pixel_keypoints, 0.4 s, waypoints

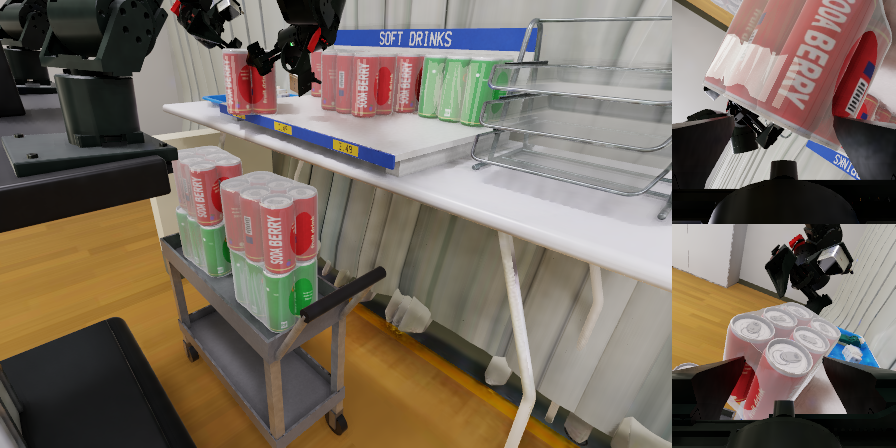R -159 -378 809, -71 -9 70, 59 -61 52, 86. L -263 -435 911, 70 63 -33, 39 5 92, 86. Camera 205, 2 -89 -45

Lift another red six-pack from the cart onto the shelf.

R463215516416254524447221513 L369208490409255481380216480
